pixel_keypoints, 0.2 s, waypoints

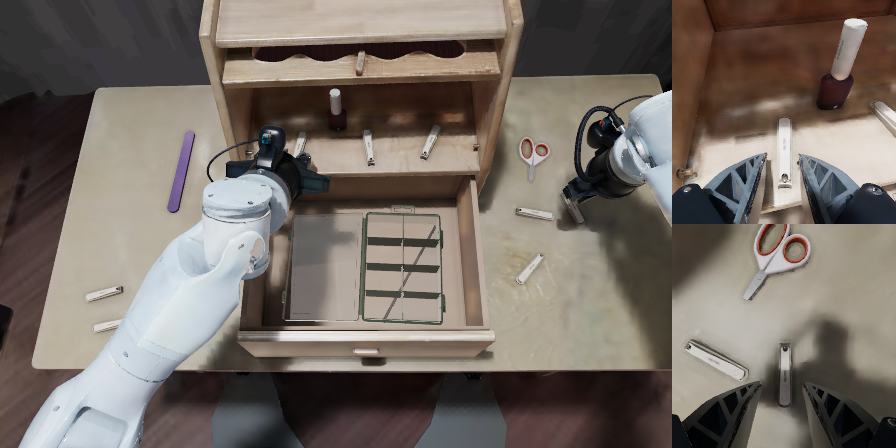R 434 -50 870, -2 24 97, 93 -35 10, 31. L -65 -103 781, 18 -45 88, 98 17 -12, 25. Camera 867, -5 -39 -92

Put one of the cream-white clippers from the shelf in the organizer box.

R787423500735464500759451500 L439444522473405520448399519
